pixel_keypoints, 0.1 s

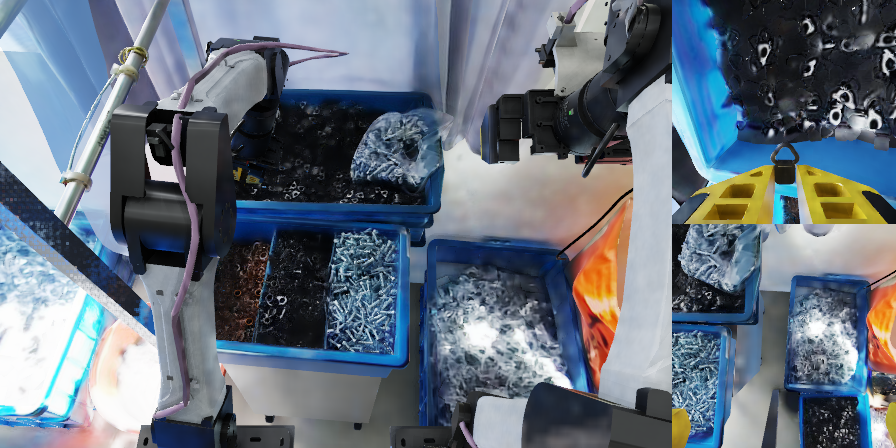R 229 -86 519, 2 8 100, 100 -1 -2, 94. L -153 -82 788, -27 46 84, 96 25 17, 11. Camera 710, 0 -55 -83

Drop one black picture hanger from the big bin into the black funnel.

R767332500 L392378482385437484368430480
